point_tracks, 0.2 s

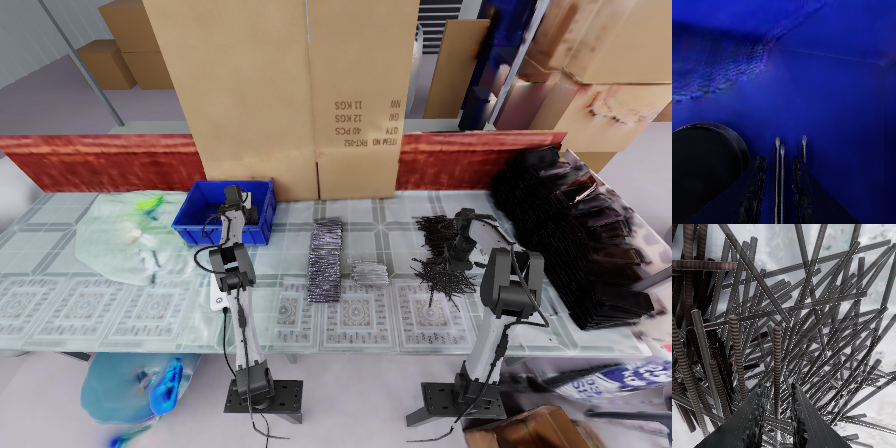R 407 159 948, 1 66 76, -2 76 -66, 18. L -365 -31 1142, -4 3 100, 99 -11 5, 19. Camera 877, -2 -65 -76
0: (462.2, 249.1, 0.857)
1: (449.1, 264.3, 0.960)
2: (451.9, 273.5, 0.935)
10: (242.1, 215.1, 1.022)
11: (255.4, 216.3, 1.143)
12: (246.1, 217.4, 1.141)

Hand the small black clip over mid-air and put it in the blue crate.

0: (462.2, 249.1, 0.857)
1: (449.1, 264.2, 0.960)
2: (452.0, 273.7, 0.935)
10: (240.4, 213.0, 1.016)
11: (253.5, 213.4, 1.137)
12: (244.0, 214.5, 1.134)
